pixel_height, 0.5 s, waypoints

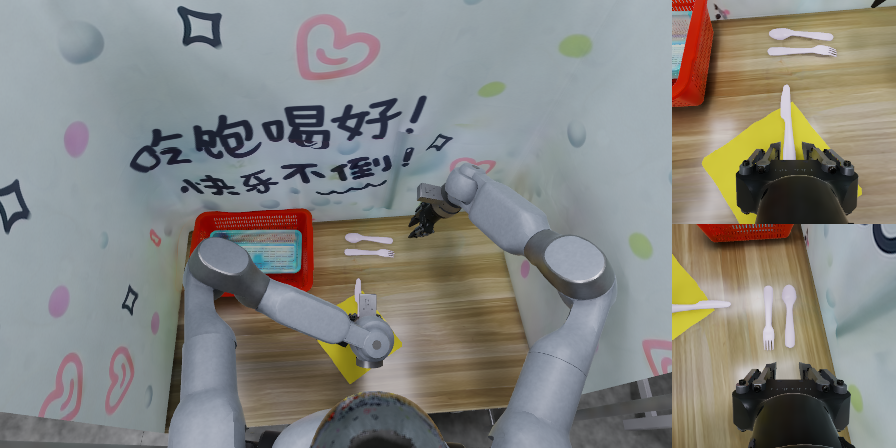R 216 1149 578, -31 95 8, 10 -5 99, 34. L 70 1202 338, 0 90 43, 100 0 -1, 32. Camera 1257, 0 89 46, 100 0 0

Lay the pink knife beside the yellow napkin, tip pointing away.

R410231109500500500501 L362320054500495500499
